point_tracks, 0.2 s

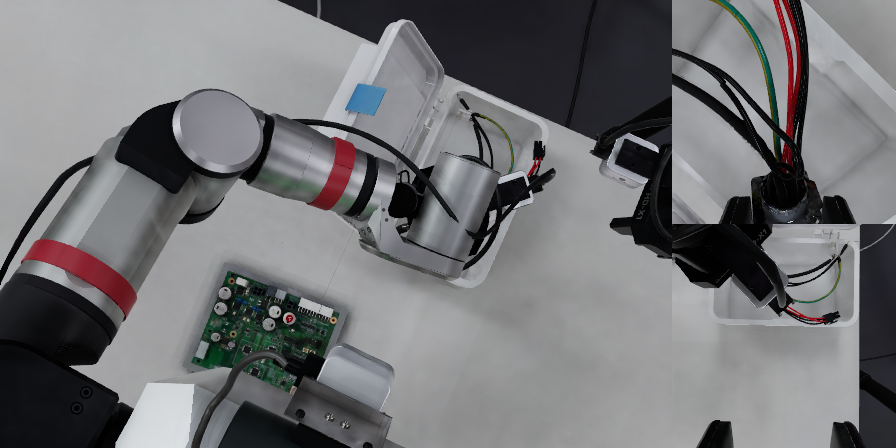R 327 -26 868, -34 -1 94, 41 -90 15, 52. L 143 -17 1046, 13 -5 99, 32 95 1, 35. Camera 1166, 0 -16 -99
0: (725.5, 197.3, 0.756)
1: (625.3, 230.0, 0.863)
2: (649.1, 170.8, 0.874)
10: (445.6, 214.3, 0.927)
11: (452.0, 230.5, 1.046)
12: (438.5, 190.7, 1.046)

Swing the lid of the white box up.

0: (725.7, 197.1, 0.756)
1: (625.3, 230.1, 0.863)
2: (649.3, 170.4, 0.874)
10: (439.7, 217.3, 0.939)
11: (446.2, 222.0, 1.057)
12: (441.2, 207.8, 1.057)
